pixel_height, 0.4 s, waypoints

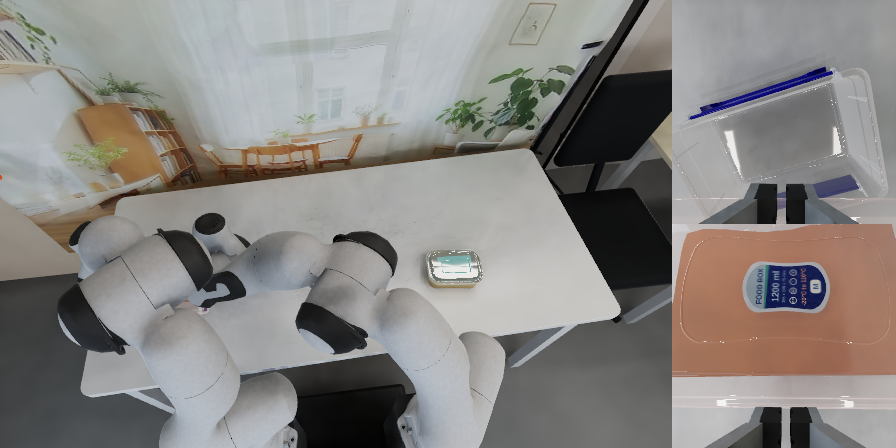R -372 1047 512, -23 97 -1, -6 0 100, 5. L -536 1048 499, 24 97 2, -6 0 100, 5. Camera 1182, -2 83 55, 100 2 0

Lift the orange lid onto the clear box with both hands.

R194275127500470502501 L143290129499469501501
